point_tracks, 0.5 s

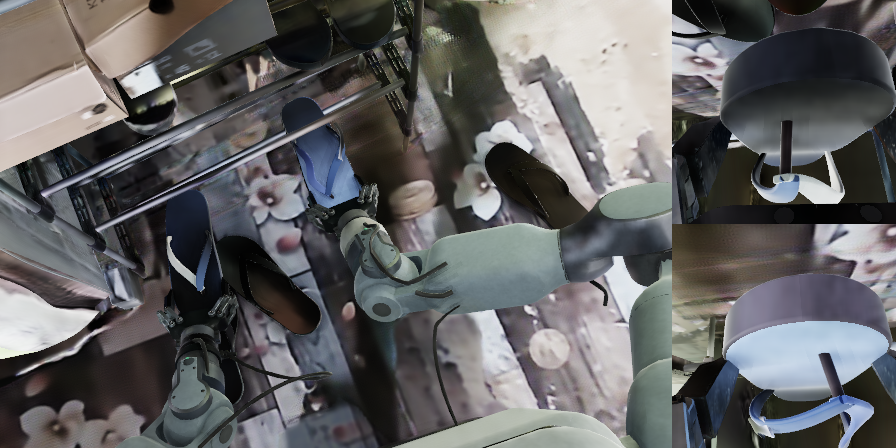R -7 -71 1237, -28 -54 79, -93 36 -8, 81. L -238 103 1204, -16 -58 80, -98 20 -5, 84. Camera 1339, 0 -23 -97
0: (352.5, 220.7, 1.142)
1: (358.6, 173.9, 1.241)
2: (305.4, 194.2, 1.232)
10: (198.0, 333.1, 1.108)
11: (167.7, 290.3, 1.201)
12: (227.5, 277.9, 1.207)

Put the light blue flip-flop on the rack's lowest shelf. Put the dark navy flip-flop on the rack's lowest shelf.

0: (341.2, 192.7, 1.149)
1: (337.6, 151.7, 1.246)
2: (305.8, 163.7, 1.241)
10: (204.9, 287.9, 1.123)
11: (181.7, 248.6, 1.215)
12: (216.5, 238.3, 1.220)
